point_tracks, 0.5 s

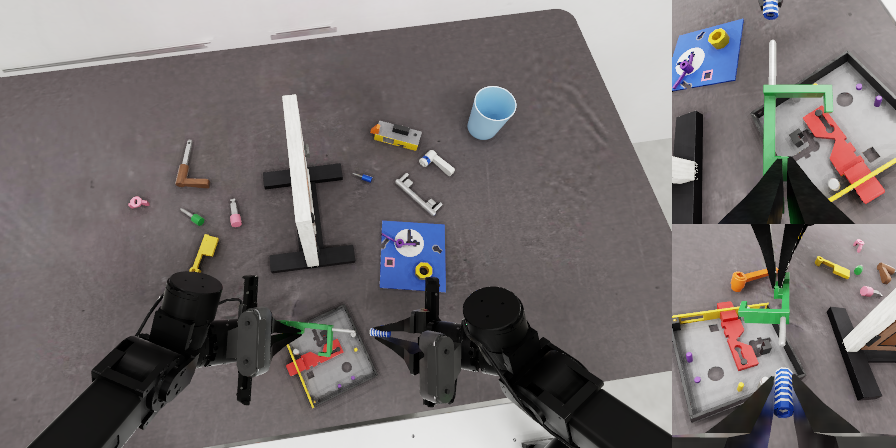R 68 159 628, -82 0 57, 3 -100 5, 10. L -68 164 647, 72 8 68, -5 100 -6, 4. Camera 747, -1 -35 -94
0: (464.0, 346.0, 0.559)
1: (382.4, 343.5, 0.627)
2: (382.8, 322.6, 0.629)
10: (218.0, 341.8, 0.565)
11: (290.3, 341.3, 0.646)
12: (291.3, 325.1, 0.647)

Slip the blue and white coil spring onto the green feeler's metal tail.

0: (455.3, 345.1, 0.557)
1: (372.3, 338.6, 0.620)
2: (372.9, 324.6, 0.621)
10: (218.0, 340.5, 0.559)
11: (292.9, 338.7, 0.638)
12: (293.7, 325.1, 0.639)
